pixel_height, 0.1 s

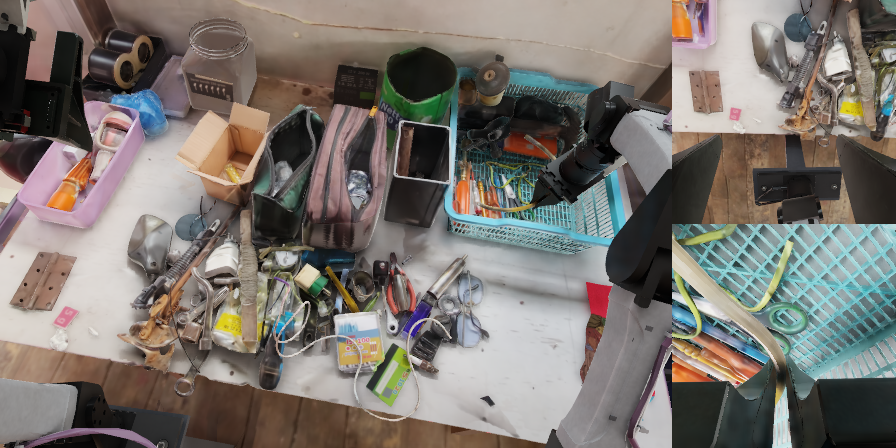R 430 660 441, 8 98 16, 53 10 -84, 7. L -300 357 310, 7 87 48, 99 -1 -13, 87. Camera 726, 4 87 50, 100 -5 0

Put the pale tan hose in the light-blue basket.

R537209051496502501493 L044132369500500500500
